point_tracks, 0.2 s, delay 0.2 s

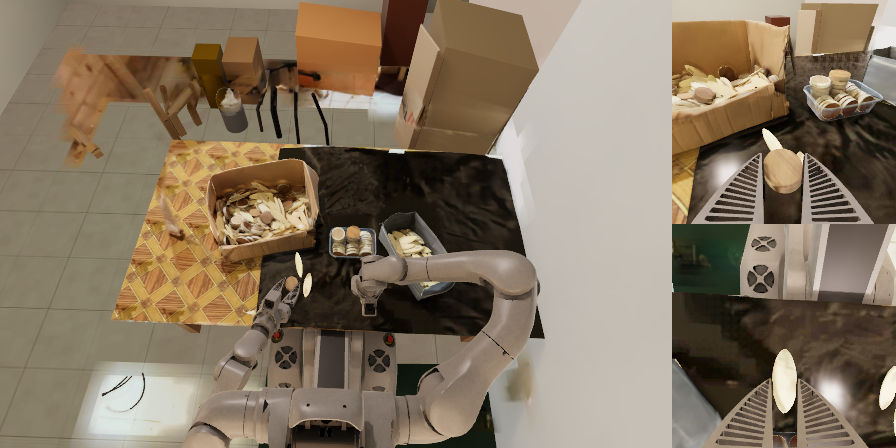R 99 242 1262, 0 33 94, -100 0 0, 26. L -163 217 1300, 27 -46 84, 95 29 -15, 45. Camera 1352, 1 -46 -89
0: (367.0, 287.6, 1.149)
1: (370.9, 293.2, 1.262)
2: (357.7, 293.2, 1.263)
10: (277.2, 306.0, 1.199)
11: (299.3, 287.1, 1.295)
12: (282.5, 281.4, 1.305)

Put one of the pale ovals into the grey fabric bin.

0: (380.7, 277.8, 1.137)
1: (382.0, 283.9, 1.252)
2: (370.4, 285.1, 1.250)
10: (289.3, 297.5, 1.189)
11: (310.3, 279.1, 1.286)
12: (294.8, 273.6, 1.295)
